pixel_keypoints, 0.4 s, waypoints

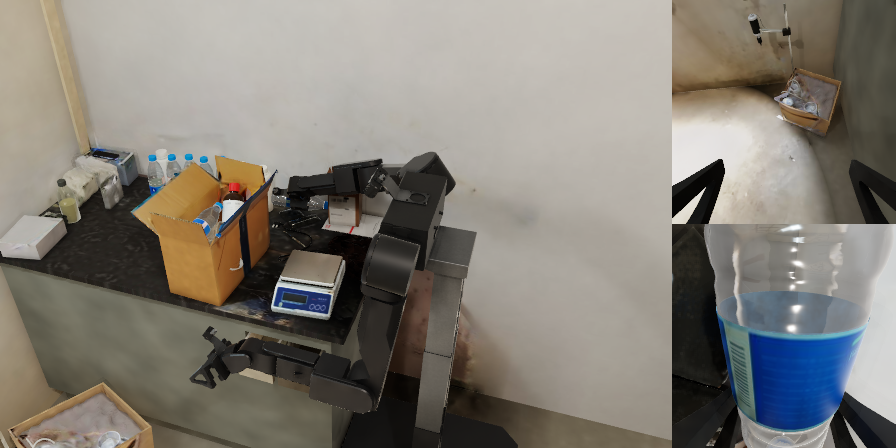R -122 -86 2339, 13 28 95, 16 -95 26, 60. L -370 400 1678, -84 34 43, 28 -40 87, 99. Base. Camera 1301, 0 -83 -56

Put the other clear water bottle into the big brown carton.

R461434432457466434460440436 L401698500
